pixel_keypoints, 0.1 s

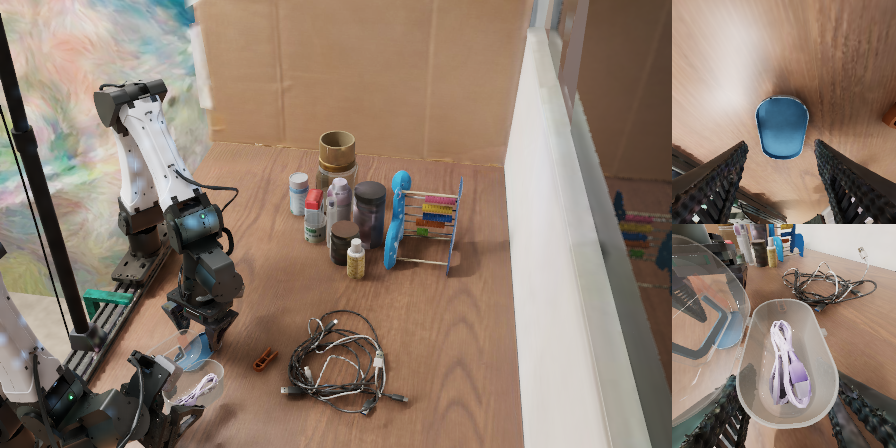R -245 286 1053, 56 -4 82, 77 38 -51, 56. L -249 205 1203, -10 87 48, 85 32 -41, 66. Camera 914, 0 -81 -59

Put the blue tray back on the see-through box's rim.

R286799500335750498362782502 L364589501383684500345655502
